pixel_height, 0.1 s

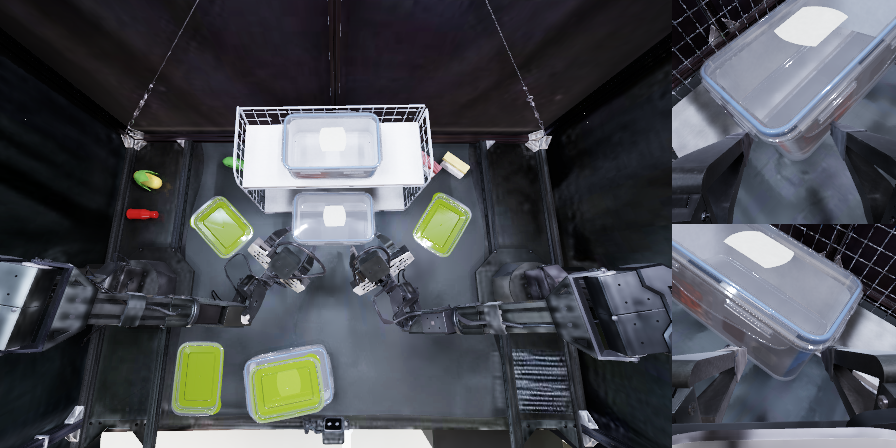R 69 687 113, -38 44 81, 81 -27 53, 57. L -83 681 118, 48 44 76, 74 26 -62, 60. Camera 771, 0 97 22, 100 0 0

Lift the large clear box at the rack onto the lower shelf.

R357246104501491505498 L307242108502508496499
